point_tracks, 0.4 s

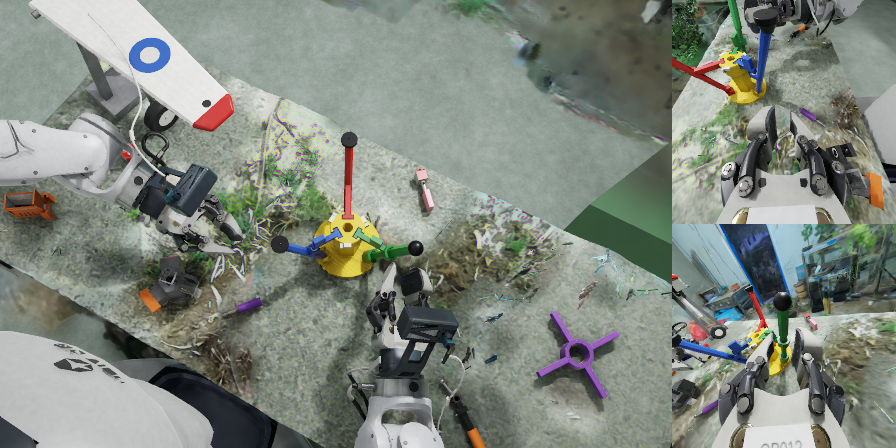R 92 66 870, 5 -95 31, 93 16 32, 26. L -149 31 908, 83 53 16, -47 83 -31, 17. Camera 956, 0 -34 -94
0: (399.7, 357.2, 0.833)
1: (386.5, 268.5, 0.863)
2: (415.7, 272.7, 0.877)
10: (163.0, 201.6, 0.888)
11: (228.2, 255.8, 0.902)
12: (241.1, 235.0, 0.914)

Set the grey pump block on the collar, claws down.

0: (399.4, 366.8, 0.829)
1: (386.1, 277.3, 0.859)
2: (415.7, 281.5, 0.874)
10: (162.9, 201.6, 0.888)
11: (228.3, 255.7, 0.903)
12: (241.0, 235.1, 0.914)
